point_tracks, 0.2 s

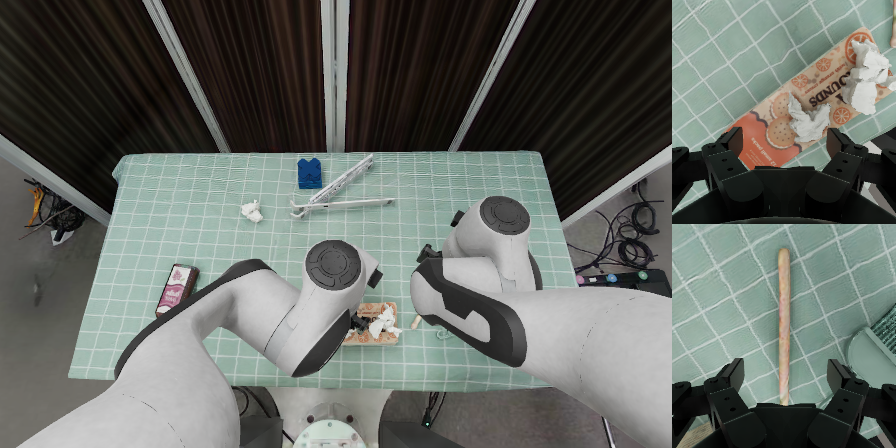R 240 117 815, 1 40 92, 87 45 -20, 74. L -1 180 745, 1 40 92, 81 54 -24, 74. Camera 881, 0 -40 -92
0: (459.8, 259.7, 0.704)
1: (424.1, 266.3, 0.824)
2: (463.2, 286.4, 0.805)
10: (335.1, 299.7, 0.635)
11: (354.6, 326.1, 0.733)
12: (317.2, 298.6, 0.756)

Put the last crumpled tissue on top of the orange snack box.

0: (459.8, 259.8, 0.704)
1: (424.2, 266.5, 0.824)
2: (463.2, 286.4, 0.805)
10: (323.8, 285.2, 0.648)
11: (345.4, 311.7, 0.747)
12: (307.0, 287.9, 0.768)
